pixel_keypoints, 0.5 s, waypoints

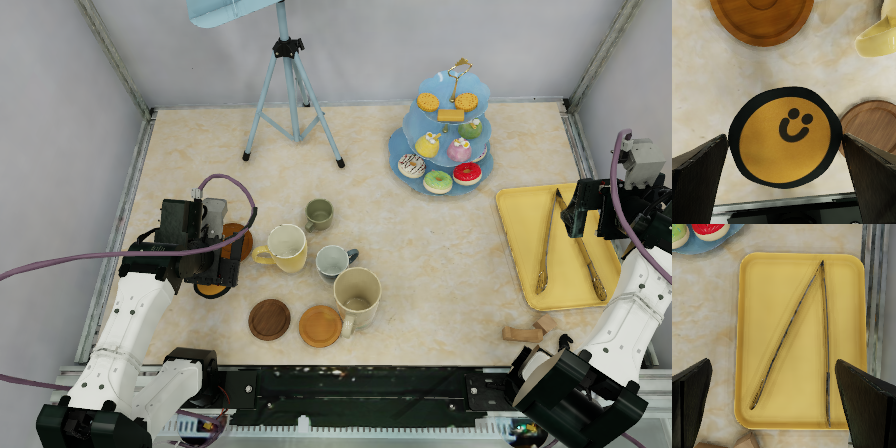R 456 -24 820, -5 -42 90, 100 -8 1, 89. L -243 95 914, 9 2 100, 99 12 -10, 85. Camera 950, -4 -49 -87

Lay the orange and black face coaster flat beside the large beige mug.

R795525500721483500784476500 L395541373440515382406504383
